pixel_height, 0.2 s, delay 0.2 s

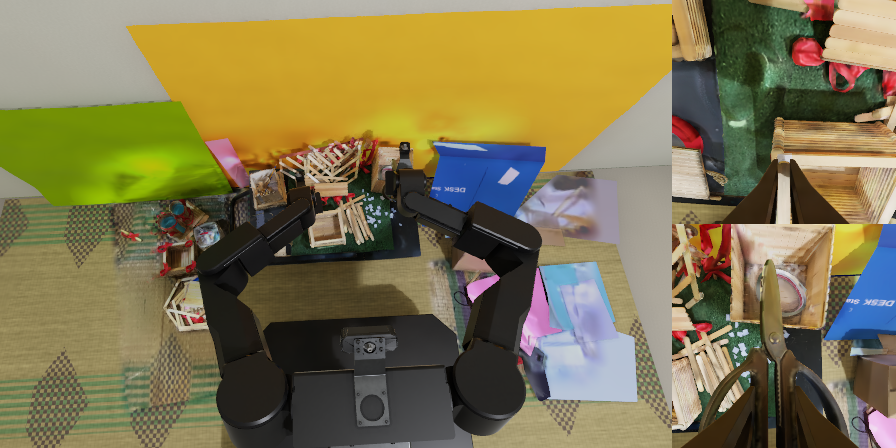R 184 1004 494, 2 92 40, 100 -2 0, 26. L -90 1146 464, 3 99 15, 98 -5 18, 8. Camera 1240, 0 94 35, 100 0 0

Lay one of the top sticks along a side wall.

R398177208468504503489 L308212091502500500499
